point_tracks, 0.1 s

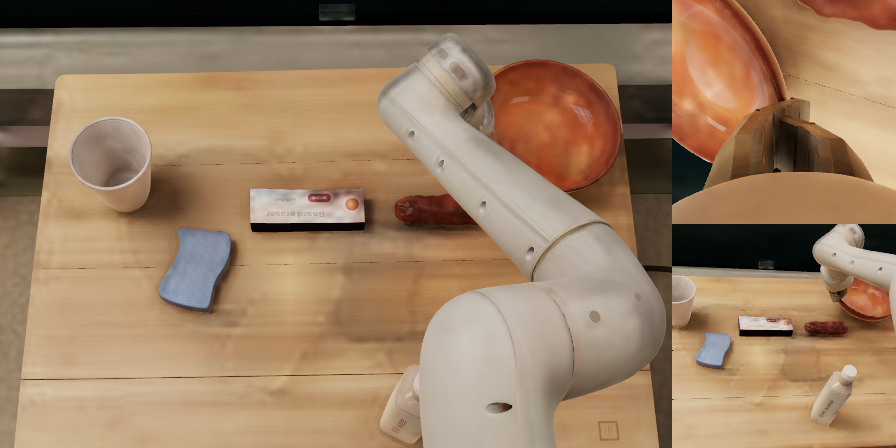R 189 -123 1432, 28 10 95, -92 29 25, 7. Camera 1326, 0 -39 -92
0: (460.3, 115.4, 1.317)
1: (485.3, 129.6, 1.428)
2: (466.0, 135.9, 1.435)

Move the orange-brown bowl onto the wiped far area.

0: (459.1, 117.0, 1.330)
1: (481.4, 130.7, 1.442)
2: (467.4, 135.4, 1.447)
